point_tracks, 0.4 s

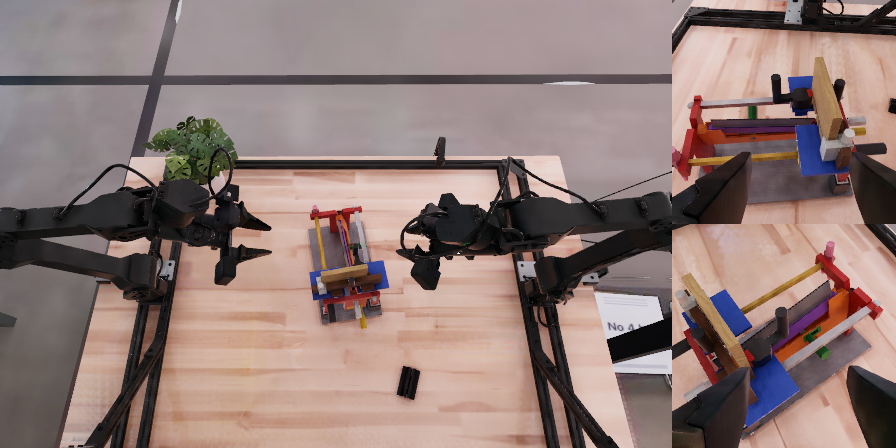R 135 34 831, -68 6 73, 41 -79 44, 45. L -133 30 817, 85 18 49, 7 90 -44, 45. Camera 1029, -1 -43 -90
0: (462.6, 239.8, 0.743)
1: (400.8, 255.8, 0.816)
2: (412.3, 228.3, 0.845)
10: (200.8, 229.2, 0.758)
11: (264.9, 256.3, 0.803)
12: (265.1, 224.7, 0.832)

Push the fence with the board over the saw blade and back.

0: (493.0, 229.0, 0.751)
1: (427.0, 254.4, 0.801)
2: (427.6, 222.5, 0.829)
10: (200.8, 229.2, 0.758)
11: (265.0, 256.3, 0.803)
12: (265.1, 224.6, 0.832)
